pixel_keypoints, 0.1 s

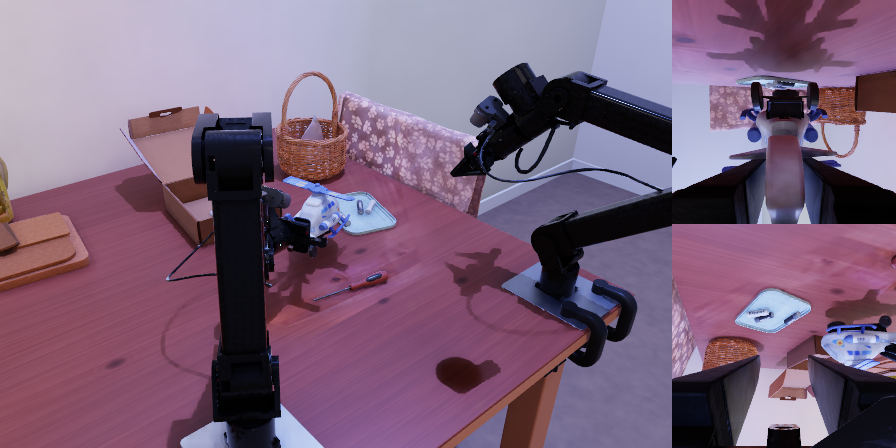R 231 -102 1096, -60 43 68, -53 42 -73, 38. L -65 0 1082, 41 -23 88, -91 -20 37, 24. Camera 633, 0 -87 -50

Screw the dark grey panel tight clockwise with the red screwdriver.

R675366500630409502617426498 L431525500460499496469502504
